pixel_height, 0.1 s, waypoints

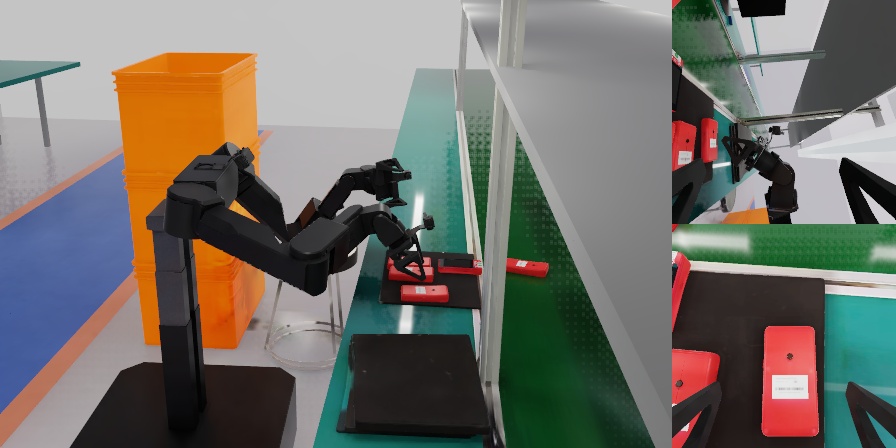R 214 722 1650, 62 78 -4, -7 0 -100, 96. L 190 604 1967, 54 -8 -84, -12 -99 2, 99. Base. Camera 803, 0 34 94, 100 0 0

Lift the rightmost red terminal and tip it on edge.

R420269077500499500501 L401187200500500499501 B500500500
